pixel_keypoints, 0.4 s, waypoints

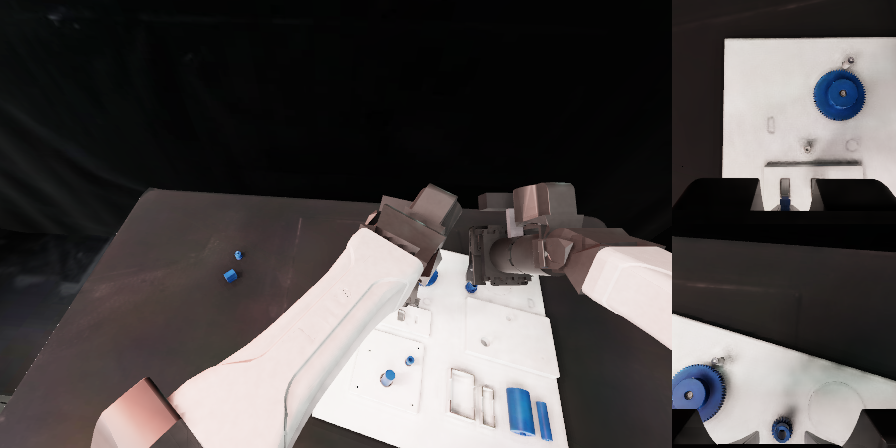R 279 106 558, -3 12 99, 100 0 3, 39. L 89 132 506, 11 27 96, 96 23 -18, 6. Camera 550, 2 -63 -78

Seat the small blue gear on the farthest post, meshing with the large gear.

R683592502629584501655583501 L554617539554619533544615530
